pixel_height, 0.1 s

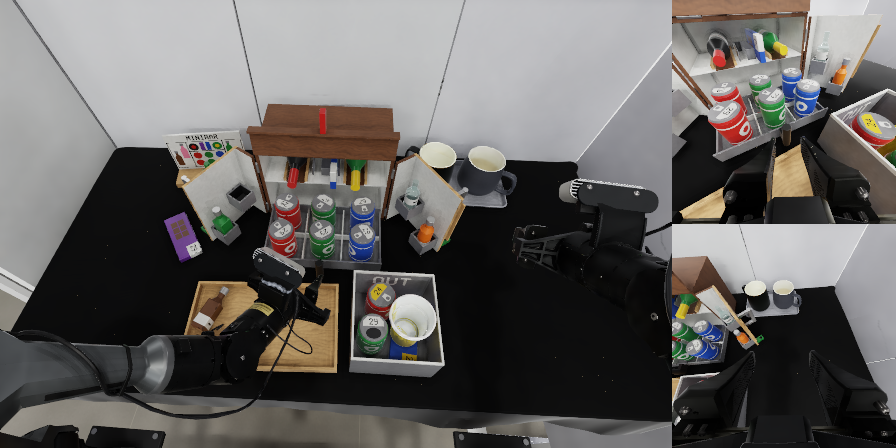R 297 403 255, 9 69 72, 99 2 -14, 70. L -48 552 271, 41 51 76, 88 0 -48, 30. Camera 638, 0 82 57, 100 0 0

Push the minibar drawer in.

R549239235500500500501 L314271079500500499501
